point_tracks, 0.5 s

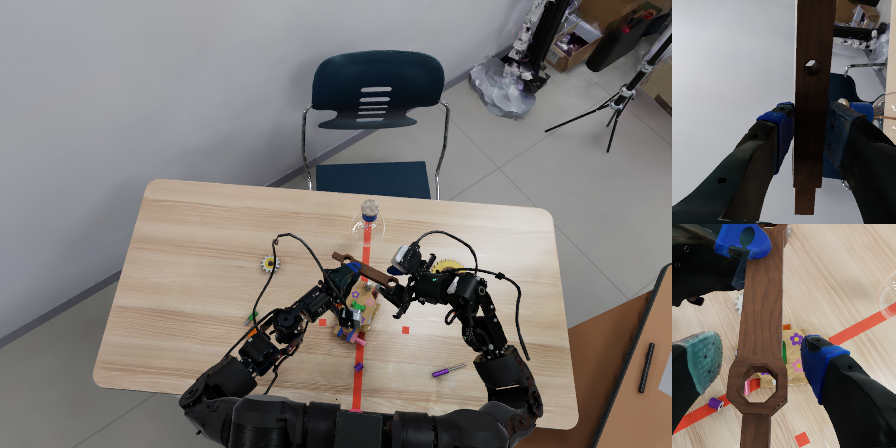R 102 118 1031, -71 -5 70, 54 -68 49, 42. L 47 96 1055, 73 -58 36, 6 59 81, 15. Camera 1249, 1 -44 -90
0: (431.6, 287.1, 0.947)
1: (376.7, 290.3, 1.016)
2: (390.9, 268.7, 1.046)
10: (316.5, 302.9, 1.012)
11: (357.8, 272.1, 1.069)
12: (357.4, 263.9, 1.041)

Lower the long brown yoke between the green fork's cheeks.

0: (426.1, 286.0, 0.954)
1: (376.8, 282.2, 1.033)
2: (381.4, 275.3, 1.043)
10: (316.5, 302.9, 1.012)
11: (357.6, 270.3, 1.063)
12: (357.4, 265.7, 1.047)
